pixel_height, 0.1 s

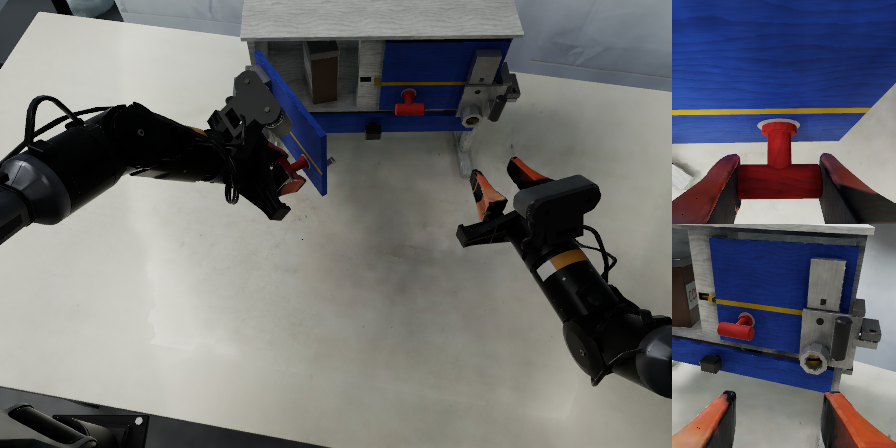R 202 512 345, -30 15 94, 95 1 30, 48. L -60 535 365, 57 74 35, 53 0 -85, 40. Camera 704, 1 88 47, 100 -1 0

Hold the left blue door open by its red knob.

R496174192500500500499 L303163170500477500496
